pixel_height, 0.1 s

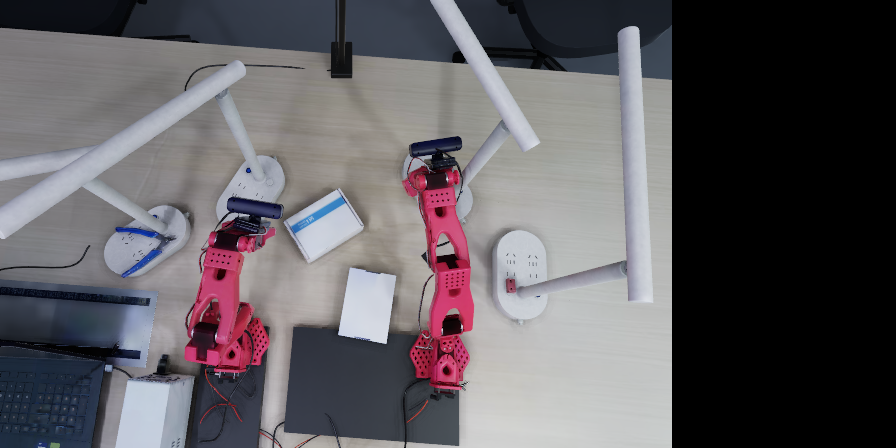R 155 798 302, -2 94 35, -90 13 -42, 75. L -153 782 199, 4 93 38, -99 -2 16, 39. Camera 885, -1 97 26, 100 1 0

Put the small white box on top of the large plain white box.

R419179088500500500499 L257228104500500500501
